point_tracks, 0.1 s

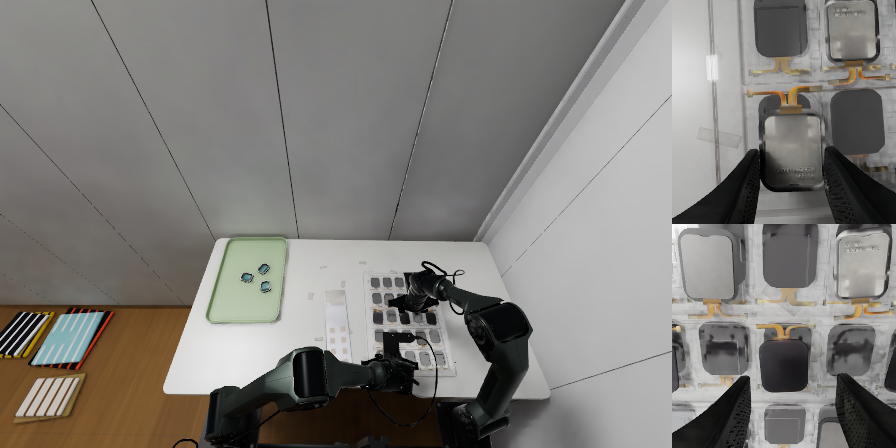R 252 303 954, -1 63 78, 100 -1 2, 48. L 155 430 864, 0 30 96, 100 2 0, 33. Camera 977, 1 -65 -76
0: (416.7, 296.5, 0.860)
1: (398.7, 311.2, 0.953)
2: (418.0, 310.8, 0.955)
10: (392.9, 368.1, 0.749)
11: (393.6, 360.4, 0.864)
12: (376.7, 360.0, 0.864)

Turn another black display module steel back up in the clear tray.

0: (415.3, 298.9, 0.865)
1: (397.8, 314.2, 0.955)
2: (416.7, 313.7, 0.958)
10: (392.9, 368.0, 0.749)
11: (392.5, 360.3, 0.864)
12: (377.9, 360.0, 0.864)
